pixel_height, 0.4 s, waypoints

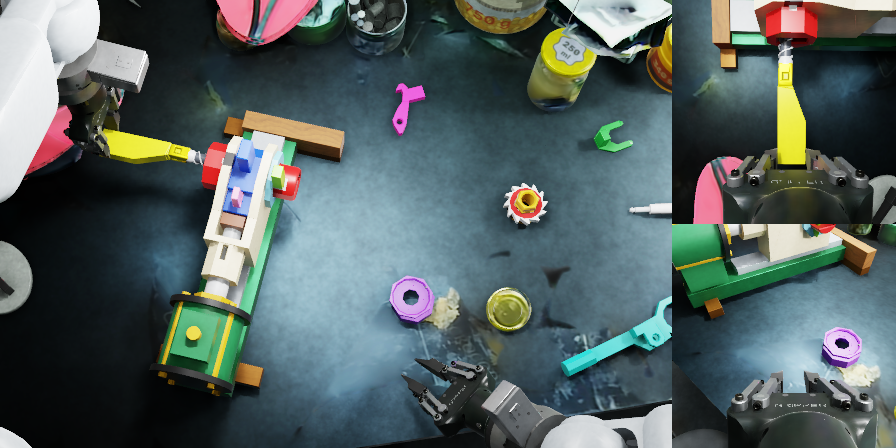R 99 1233 201, -53 70 47, 67 1 74, 25. L -291 1151 482, 0 100 -3, -23 -3 -97, 33. Camera 1278, 0 95 31, 100 0 0

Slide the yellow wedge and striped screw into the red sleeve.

R413371046500500500499 L127145127500501500467
